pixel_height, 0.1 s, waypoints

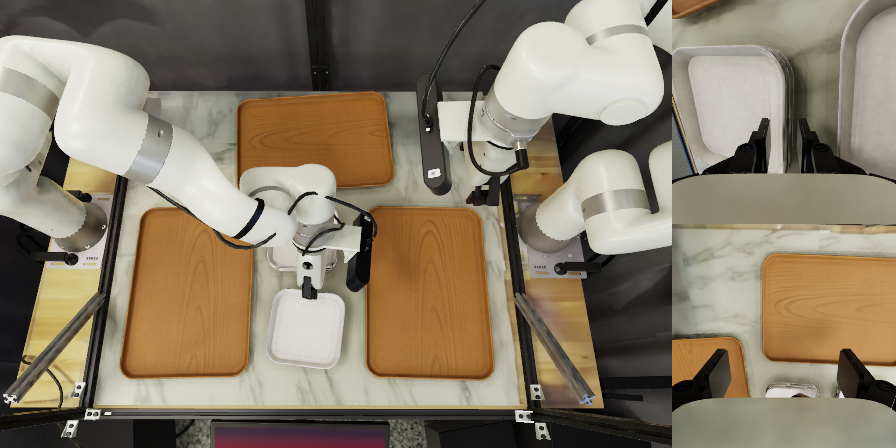R 225 659 322, 1 100 2, 1 2 -100, 89. L -55 905 181, -5 91 -41, 11 42 90, 24. Camera 954, 0 94 34, 100 0 0

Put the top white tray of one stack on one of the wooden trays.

L311289046500500500498
